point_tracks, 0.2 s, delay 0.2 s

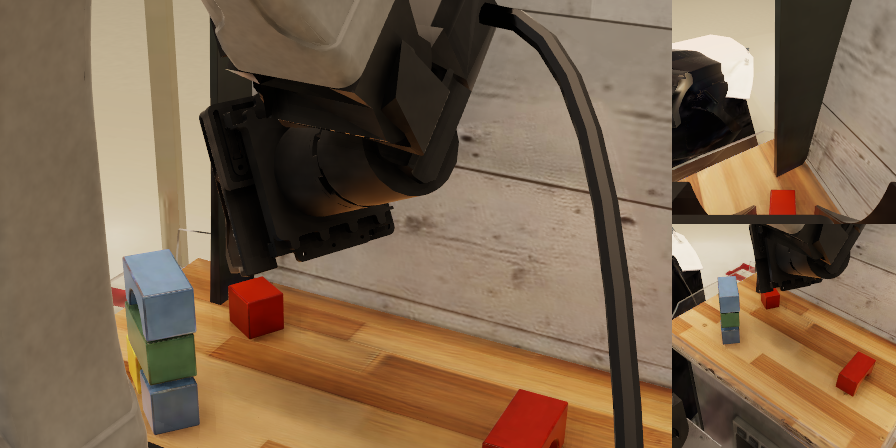R -41 18 723, -47 9 88, 84 -24 48, 51. Camera 390, 0 -91 -42
0: (363.1, 236.5, 0.618)
1: (225.0, 265.6, 0.706)
2: (319.0, 238.1, 0.740)

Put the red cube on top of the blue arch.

0: (358.9, 244.9, 0.617)
1: (223.5, 275.8, 0.706)
2: (318.1, 249.7, 0.739)
